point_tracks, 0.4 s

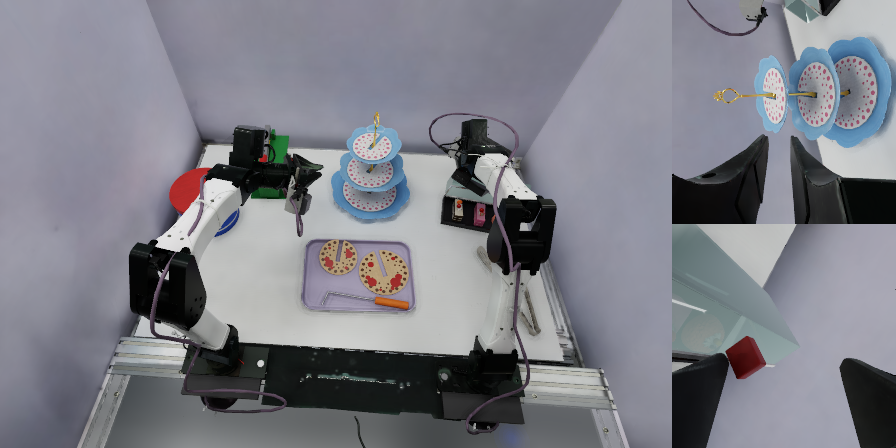R 468 -145 1027, 57 -3 82, 48 -80 -37, 92. L -41 -126 849, 93 1 38, -23 81 54, 18. Camera 921, 1 -56 -83
0: (488.0, 170.6, 0.928)
1: (484.5, 190.3, 1.047)
2: (509.5, 157.7, 1.006)
10: (269.0, 167.9, 0.803)
11: (317.2, 178.5, 0.859)
12: (320.4, 164.4, 0.838)

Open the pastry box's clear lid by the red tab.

0: (491.0, 164.7, 0.928)
1: (486.2, 185.1, 1.048)
2: (512.6, 153.1, 1.007)
10: (269.0, 167.9, 0.803)
11: (317.1, 178.5, 0.859)
12: (320.4, 164.5, 0.838)
